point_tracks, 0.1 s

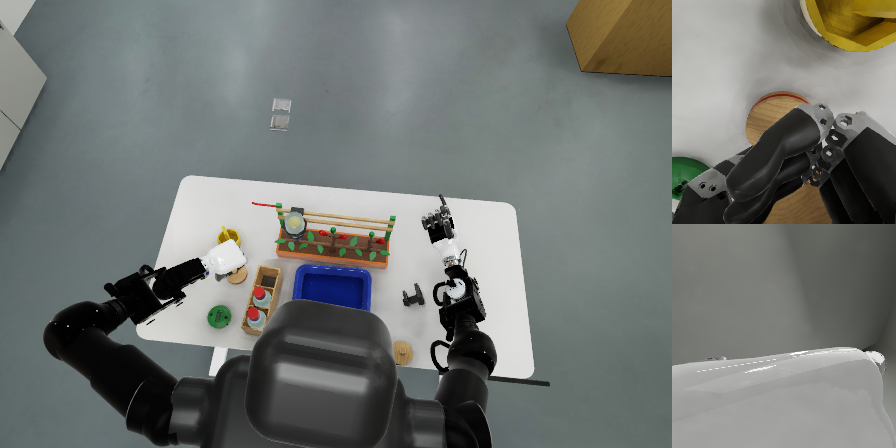R 295 -63 1156, -10 -91 -40, 15 -41 90, 93, tips -36 103 194, -26 217 186, -41 131 146, -61 134 136, -82 139 129. L -297 137 1205, 11 57 81, 77 -57 29, 15, tips 52 115 185, 56 168 196, 56 125 144, 76 130 135, 97 134 126. Camera 1180, 2 -44 -90
0: (440.3, 239.8, 1.204)
1: (442.1, 209.3, 1.105)
2: (438.8, 194.8, 1.207)
3: (-0.036, 0.103, 0.194)
4: (-0.026, 0.217, 0.186)
5: (-0.041, 0.131, 0.146)
6: (-0.061, 0.134, 0.136)
7: (-0.082, 0.139, 0.129)
10: (221.3, 249.4, 1.107)
11: (240.1, 267.2, 1.210)
12: (230.2, 274.3, 1.199)
13: (0.052, 0.115, 0.185)
14: (0.056, 0.168, 0.196)
15: (0.056, 0.125, 0.144)
16: (0.076, 0.130, 0.135)
17: (0.097, 0.134, 0.126)

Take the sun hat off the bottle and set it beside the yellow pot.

0: (439.4, 235.3, 1.197)
1: (435.4, 204.1, 1.109)
2: (434.2, 191.8, 1.187)
3: (-0.037, 0.113, 0.194)
4: (-0.031, 0.204, 0.193)
10: (221.3, 249.4, 1.107)
11: (243.7, 264.6, 1.213)
12: (226.5, 276.9, 1.196)
13: (0.052, 0.110, 0.186)
14: (0.056, 0.178, 0.197)
